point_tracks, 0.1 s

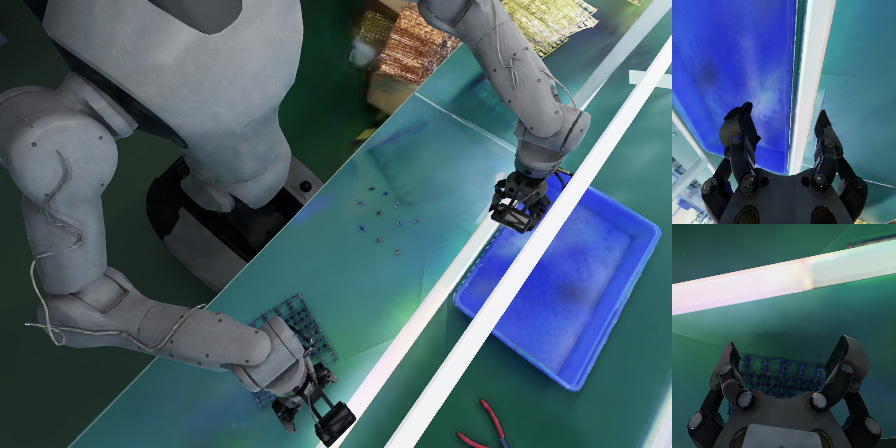R -48 365 759, 26 66 71, -75 60 -28, 121. L 402 -16 846, 7 66 75, -76 -45 47, 79. Camera 868, 0 -38 -92
0: (292.5, 380.4, 0.674)
1: (338.1, 376.7, 0.779)
2: (285.6, 426.9, 0.740)
10: (528.0, 177.9, 0.756)
11: (490.4, 207.9, 0.869)
12: (533.0, 227.1, 0.823)

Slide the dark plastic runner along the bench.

0: (292.5, 380.5, 0.674)
1: (338.1, 376.8, 0.779)
2: (285.6, 427.0, 0.740)
10: (527.6, 178.6, 0.756)
11: (490.4, 208.5, 0.869)
12: (532.4, 227.6, 0.823)
